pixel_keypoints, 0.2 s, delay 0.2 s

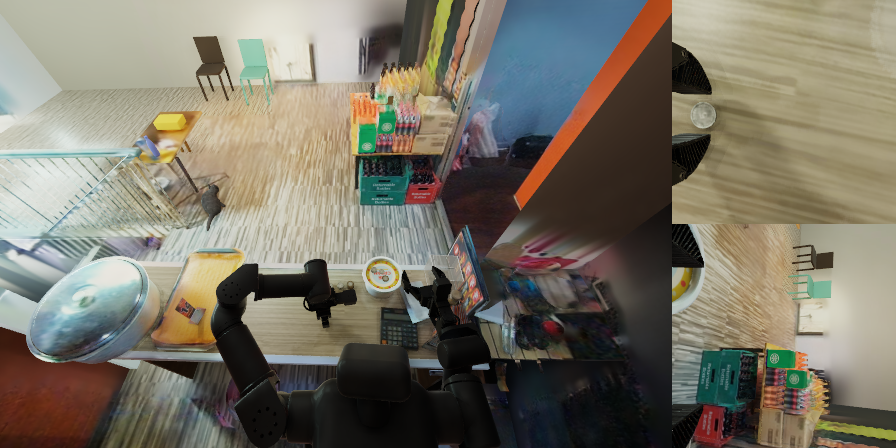R 314 171 1043, -13 -59 80, 99 -13 6, 105. L -45 396 1124, 4 62 78, 16 77 -62, 34. Camera 1149, -3 -62 -78

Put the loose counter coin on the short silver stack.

L487626501490654498488631505
